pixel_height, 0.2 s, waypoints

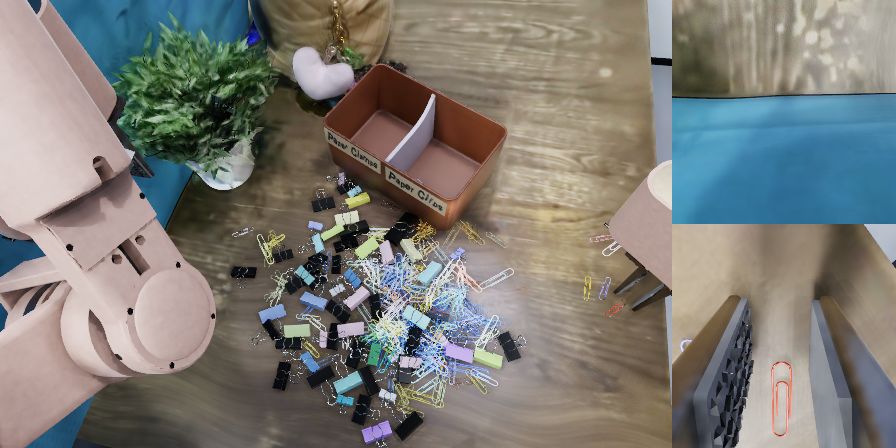R 297 577 171, 0 100 -1, 58 -1 -81, 17. L -252 380 213, 1 100 0, -22 0 -98, 82. Camera 592, -10 90 43, 99 11 0

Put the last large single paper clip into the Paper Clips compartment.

R634293011500499500501 L119207211
